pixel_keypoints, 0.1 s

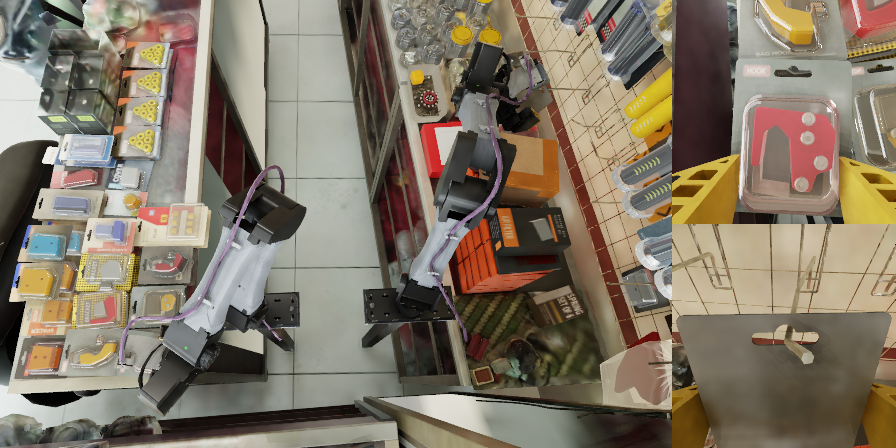R 441 -285 963, 90 -4 43, 21 91 -35, 90. L -359 273 859, -65 23 73, 8 -93 36, 61. Camera 994, 3 -35 -94

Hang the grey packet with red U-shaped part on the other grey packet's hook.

R660308516693294505707345507 L348698494330670493322725496
